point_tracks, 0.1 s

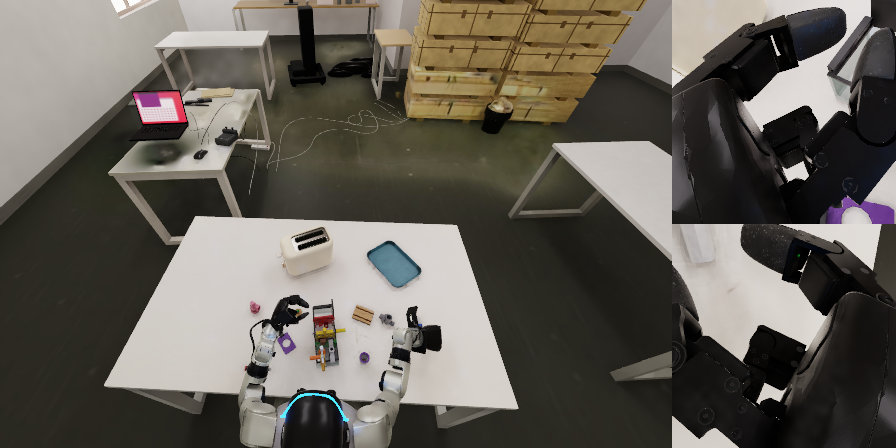R 329 405 1040, -6 27 96, 99 -12 10, 40, tips 3 60 132, 1 110 128, -40 44 61. L -104 308 969, 97 7 22, 8 80 -59, 15, tips -2 -75 129, -1 -94 131, -41 -42 56. Camera 1088, 0 -67 -74
0: (434.5, 333.1, 0.925)
1: (414.1, 330.8, 1.037)
2: (429.2, 328.3, 1.043)
3: (0.003, 0.060, 0.132)
4: (0.001, 0.110, 0.128)
5: (-0.040, 0.044, 0.061)
10: (272.5, 310.1, 0.942)
11: (306.9, 315.0, 0.959)
12: (306.8, 305.3, 0.980)
13: (-0.002, -0.075, 0.129)
14: (-0.001, -0.094, 0.131)
15: (-0.041, -0.042, 0.056)

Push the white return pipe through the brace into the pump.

0: (434.5, 333.2, 0.924)
1: (416.2, 331.8, 1.037)
2: (430.7, 329.8, 1.040)
4: (0.001, 0.111, 0.128)
10: (272.5, 310.1, 0.942)
11: (306.9, 316.0, 0.957)
12: (306.7, 304.4, 0.982)
14: (-0.001, -0.093, 0.131)
